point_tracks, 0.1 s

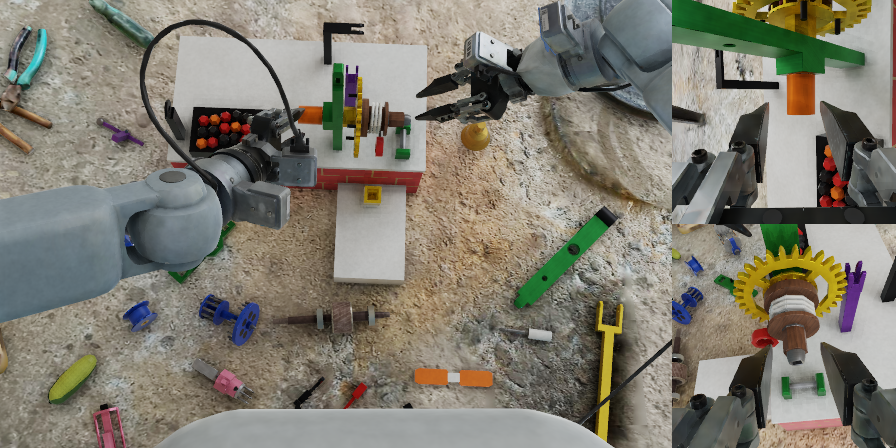R 118 -160 1021, -77 17 61, 7 -93 35, 33. L -49 -134 1013, 39 -45 81, -3 87 50, 34. Camera 1201, 0 -26 -97
0: (504.4, 80.1, 0.948)
1: (422.7, 123.0, 1.011)
2: (424.0, 88.3, 1.030)
10: (257.0, 157.7, 0.917)
11: (299.3, 142.6, 1.027)
12: (299.7, 104.7, 1.000)

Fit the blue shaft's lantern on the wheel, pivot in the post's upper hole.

0: (509.7, 88.0, 0.947)
1: (426.6, 126.7, 1.012)
2: (430.4, 91.5, 1.031)
10: (256.4, 161.6, 0.918)
11: (298.9, 157.0, 1.035)
12: (296.3, 98.0, 0.996)
